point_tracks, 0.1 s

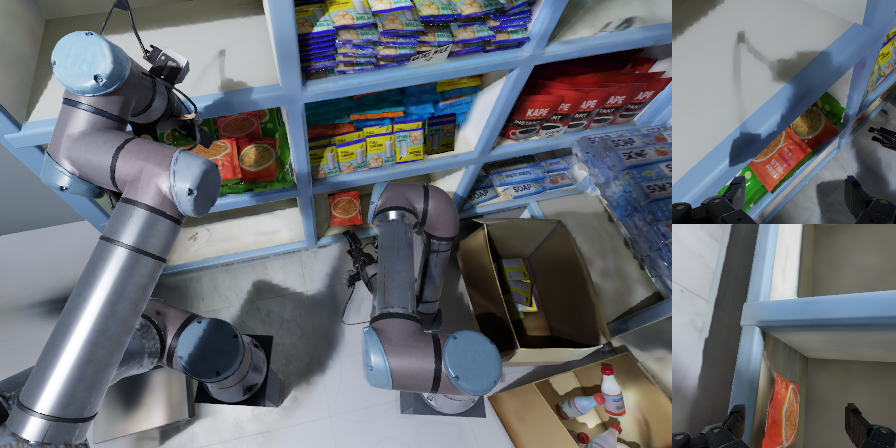R 41 59 1409, -41 -55 72, -16 -74 -66, 87. L -290 -186 786, 1 2 100, 85 53 -2, 88. Camera 1346, 0 -49 -87
0: (363.4, 262.2, 1.323)
1: (349.8, 251.4, 1.445)
2: (345.4, 229.7, 1.374)
10: (159.4, 109.9, 0.666)
11: (210.4, 143.0, 0.784)
12: (164.1, 113.9, 0.787)

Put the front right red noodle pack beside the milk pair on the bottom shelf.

done
